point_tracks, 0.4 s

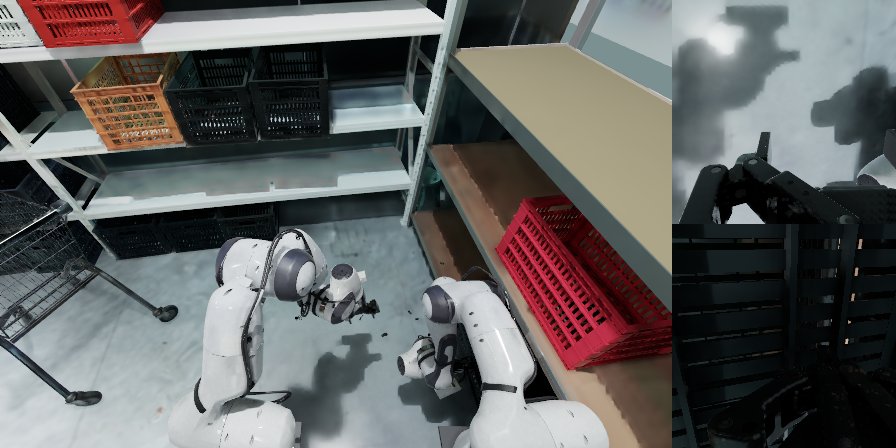R 560 589 1300, 92 17 34, -36 67 65, 0. L 101 366 1212, 24 64 73, 96 -26 -9, 87. Camera 1607, -1 -68 -73
0: (448.2, 366.0, 1.258)
1: (473.0, 365.4, 1.293)
2: (469.9, 367.2, 1.306)
10: (356.0, 304.9, 1.125)
11: (375.7, 315.8, 1.207)
12: (348.8, 322.3, 1.217)

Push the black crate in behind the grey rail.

0: (456.2, 365.2, 1.263)
1: (480.7, 364.7, 1.298)
2: (477.5, 366.5, 1.311)
10: (356.0, 304.9, 1.125)
11: (375.7, 315.8, 1.207)
12: (348.7, 322.3, 1.217)
